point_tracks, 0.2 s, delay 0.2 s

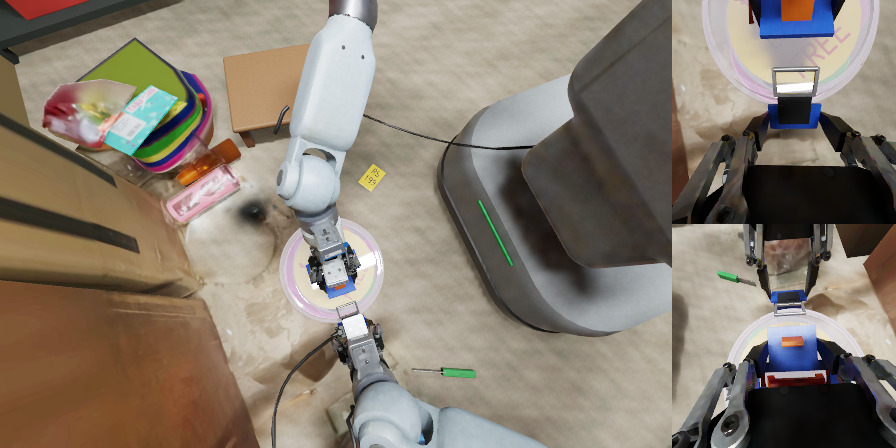R 8 140 733, 18 69 70, -95 32 -7, 64. L 38 232 742, -12 -15 98, 95 -31 7, 64. Camera 937, 0 -21 -98
0: (329.4, 252.2, 0.649)
1: (357.1, 279.6, 0.736)
2: (322.1, 291.9, 0.730)
10: (362.8, 353.3, 0.624)
11: (369.7, 319.1, 0.745)
12: (335.2, 331.1, 0.739)

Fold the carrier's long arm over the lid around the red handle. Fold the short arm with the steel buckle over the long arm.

0: (328.9, 252.4, 0.670)
1: (353.6, 279.3, 0.757)
2: (323.6, 289.6, 0.752)
10: (360.7, 346.4, 0.626)
11: (365.7, 314.6, 0.746)
12: (335.6, 325.3, 0.741)
